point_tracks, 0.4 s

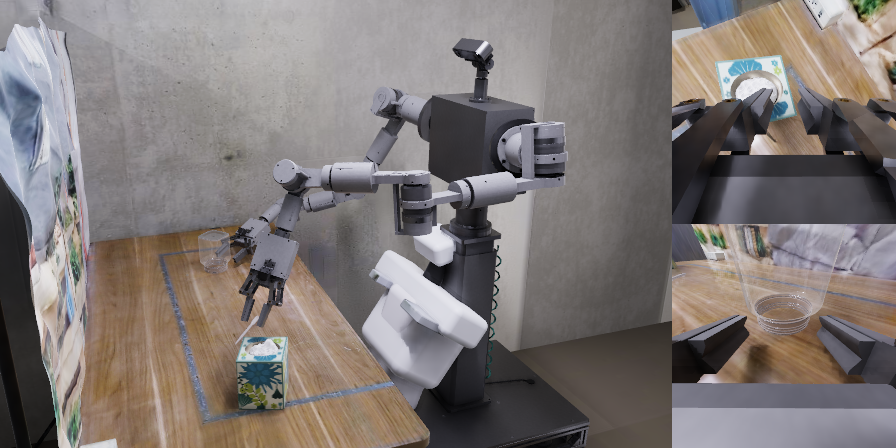R -395 120 2275, -54 59 -61, -82 -20 54, 73. L -196 225 1508, -31 94 -11, -94 -29 19, 28. Camera 921, 0 -94 -34
0: (247.0, 237.6, 2.348)
1: (235.6, 260.5, 2.250)
2: (216.9, 254.6, 2.300)
10: (270.0, 270.3, 1.522)
11: (244.6, 315.2, 1.513)
12: (263.1, 321.5, 1.504)

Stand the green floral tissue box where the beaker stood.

0: (262.1, 220.0, 2.341)
1: (252.9, 244.2, 2.248)
2: (233.4, 238.8, 2.296)
10: (270.0, 270.3, 1.521)
11: (244.2, 315.0, 1.513)
12: (263.6, 321.7, 1.503)
